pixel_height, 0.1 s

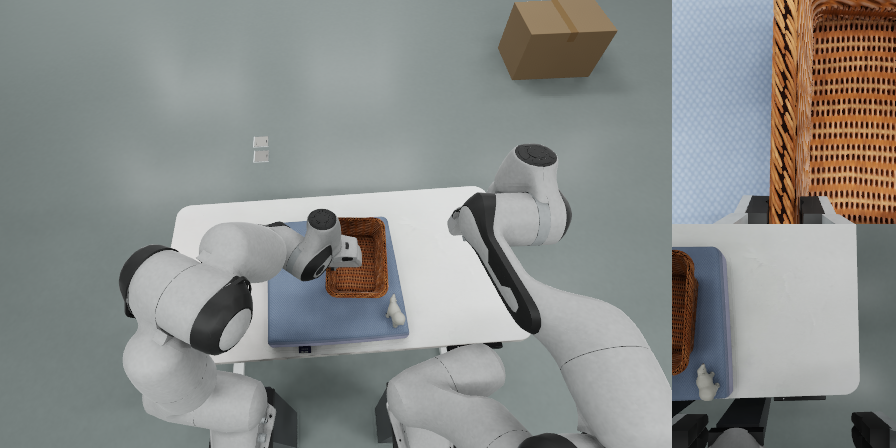R 340 788 454, 0 100 0, 100 0 5, 77. L -47 1052 501, 1 100 2, 100 -1 -2, 16. Camera 1127, -2 85 53, 100 2 0

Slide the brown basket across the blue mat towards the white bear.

R486236339500500500501 L331268077498500502497
